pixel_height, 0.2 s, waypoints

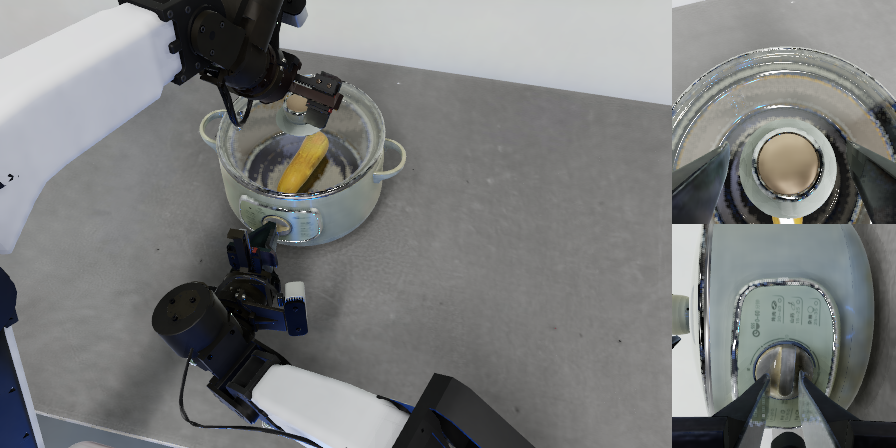R -89 516 330, 22 17 96, 0 98 -17, 17. L -48 406 473, 31 77 56, 87 0 -49, 73. Camera 604, 0 83 56, 100 0 0

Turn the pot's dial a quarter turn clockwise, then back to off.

R271236085489493457483 L298112178492500504501
